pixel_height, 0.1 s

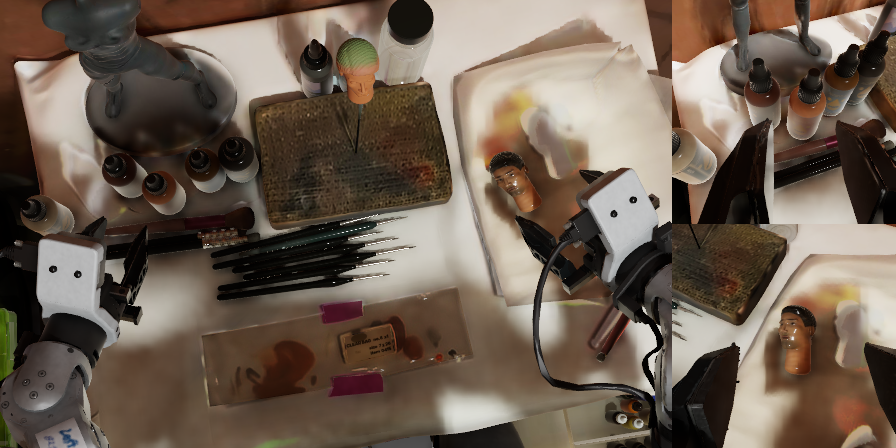R 204 780 151, -48 60 64, 81 3 58, 70. L -193 762 119, 19 49 85, 98 -3 -20, 34. Camera 870, 0 99 16, 100 0 0

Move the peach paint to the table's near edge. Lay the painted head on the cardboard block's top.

R543199066492499493490 L133223107502500502497
